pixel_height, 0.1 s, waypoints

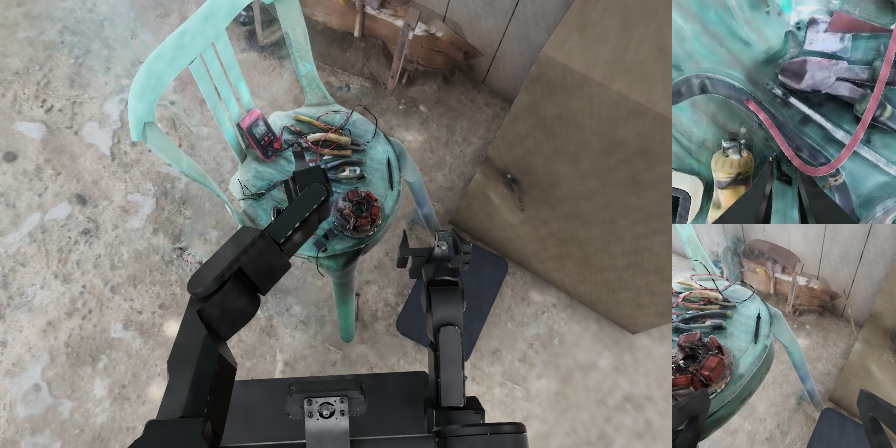R 202 1059 385, -4 36 93, 100 1 4, 99. L -62 1158 520, -7 97 25, 96 0 29, 15. Camera 1180, 0 93 36, 100 -1 0

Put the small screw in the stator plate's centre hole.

R428234122500500500499 L308195018500501500499
